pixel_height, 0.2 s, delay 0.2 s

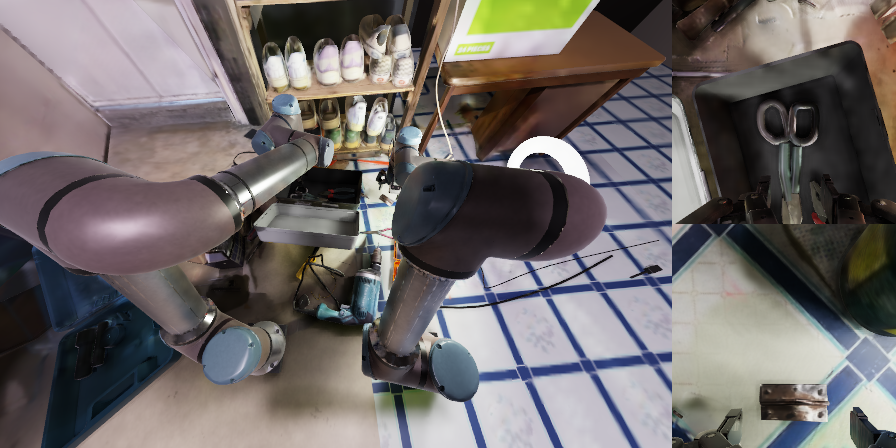R 229 719 542, -1 100 -1, 75 0 -66, 87. L -158 620 562, -1 100 0, 40 0 92, 45. Camera 770, -2 88 47, 100 3 0

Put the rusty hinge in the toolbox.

R389194051501499499501 L303177154500500500500
